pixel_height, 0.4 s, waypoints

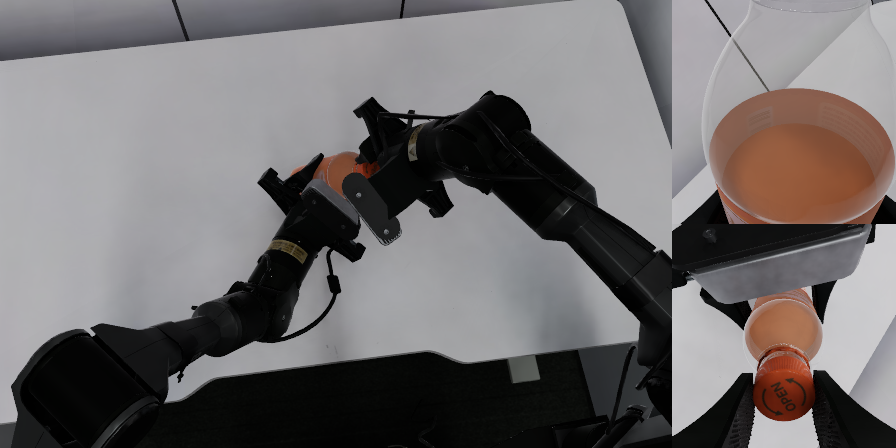R 46 688 325, -36 89 29, -61 -46 65, 30. L -2 798 361, 39 29 87, 74 47 -49, 60. Camera 953, 0 94 35, 100 0 0

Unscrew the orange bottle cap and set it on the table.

R376167273501500501486 L333179153499499500459
